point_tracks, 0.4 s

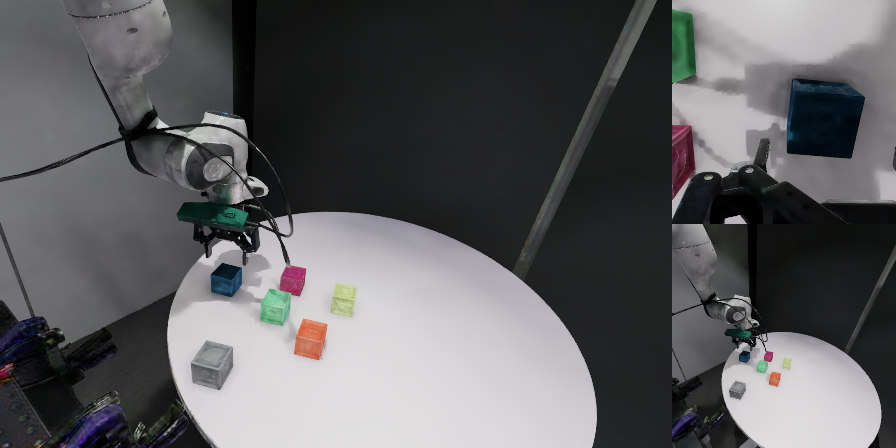R -262 88 825, -14 88 46, -98 -18 5, 88. Camera 573, 13 -88 -46
0: (226.7, 216.4, 0.770)
1: (248.9, 264.8, 0.822)
2: (205.6, 256.4, 0.828)

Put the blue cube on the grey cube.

0: (226.4, 216.3, 0.766)
1: (248.5, 265.3, 0.817)
2: (205.5, 256.5, 0.824)
